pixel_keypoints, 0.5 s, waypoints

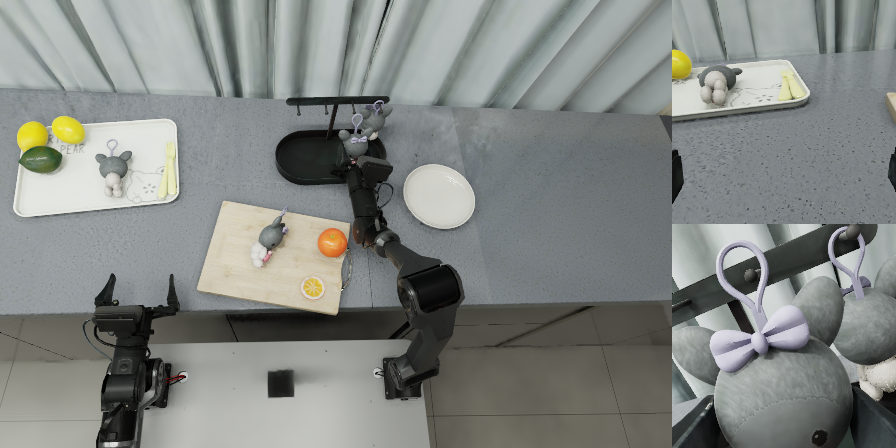R 43 -177 1052, -14 -88 45, 88 9 46, 59. L -404 118 913, -9 -85 53, 98 2 19, 106. Camera 984, 12 -44 -89

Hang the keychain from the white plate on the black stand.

R523445508507380513525385500 L299668500
